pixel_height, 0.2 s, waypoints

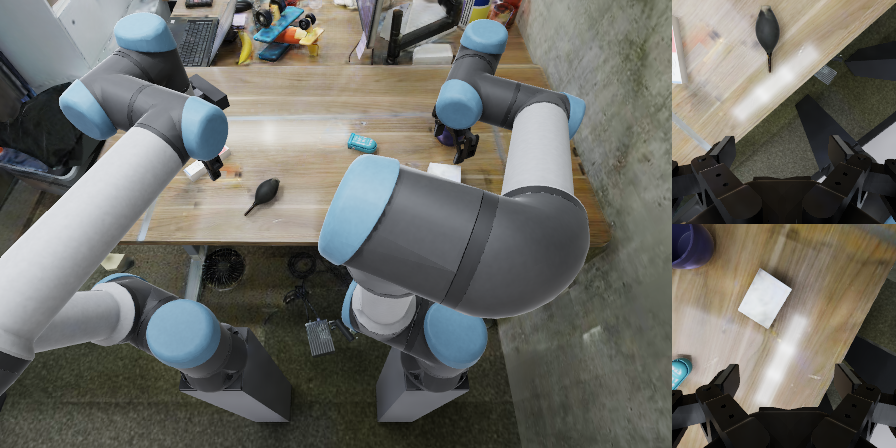R 252 701 635, 0 100 3, 37 3 -93, 85. L -292 623 524, -1 100 -3, 74 -1 -68, 85. Camera 918, -2 86 52, 100 2 0

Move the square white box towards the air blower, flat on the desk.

R449155145498531501500 L202165295
